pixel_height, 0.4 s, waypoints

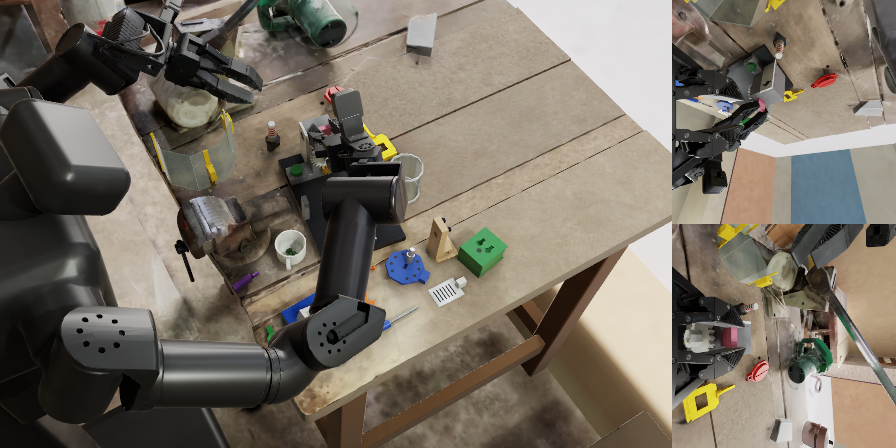R -20 1068 924, -32 49 81, 93 1 37, 30. L -155 976 939, 85 52 -4, 52 -85 -5, 36. Camera 1211, 0 84 55, 100 0 0

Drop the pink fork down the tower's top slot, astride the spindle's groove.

R323130139500500500470 L252090236500500500501
